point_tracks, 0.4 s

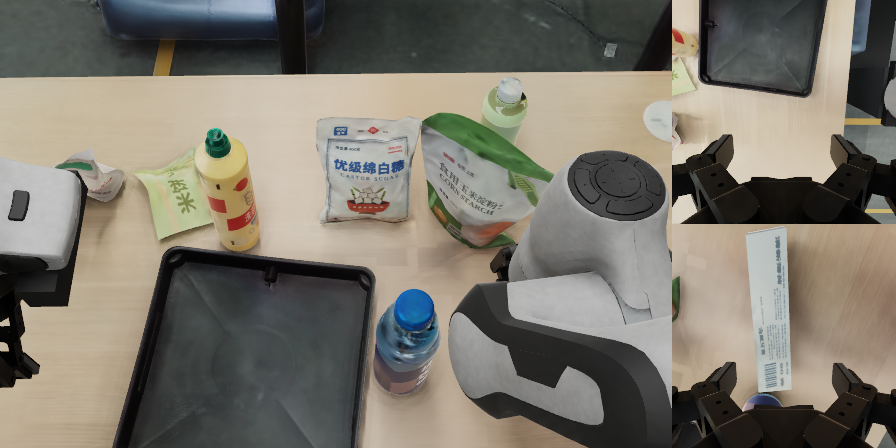R 205 123 827, 1 47 88, 32 84 -44, 85. L -253 77 625, 1 47 88, 1 88 -47, 85. Camera 905, 0 -48 -88
0: (546.3, 293.3, 0.721)
1: (500.5, 293.3, 0.850)
2: (540.8, 378.6, 0.804)
10: (-27.6, 253.2, 0.519)
11: (23.3, 376.4, 0.600)
12: (46.1, 259.0, 0.649)

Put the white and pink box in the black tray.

0: (530.4, 293.6, 0.748)
1: (486.0, 295.1, 0.876)
2: (527.4, 376.5, 0.830)
